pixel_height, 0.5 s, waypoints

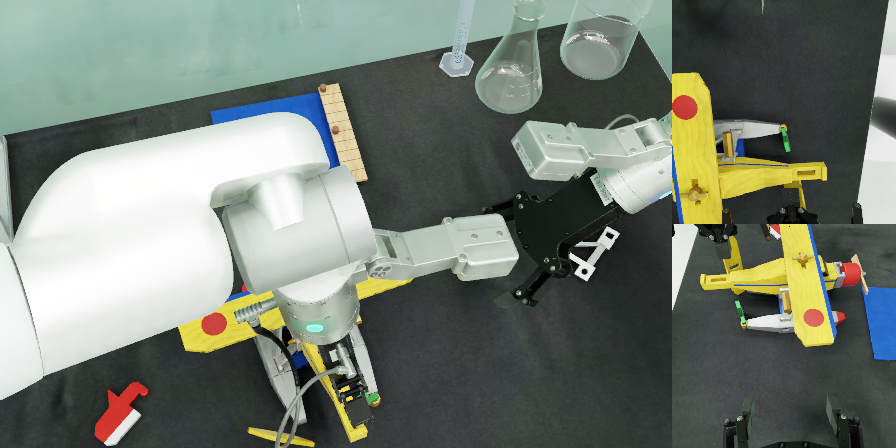R 155 708 394, -69 70 -18, -28 -3 96, 69. L 5 684 272, 11 99 3, 36 -1 -93, 0. Camera 821, 0 85 53, 100 0 0

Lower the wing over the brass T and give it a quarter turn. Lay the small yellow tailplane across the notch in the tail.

R498263113500501500501 L358383127500500502500
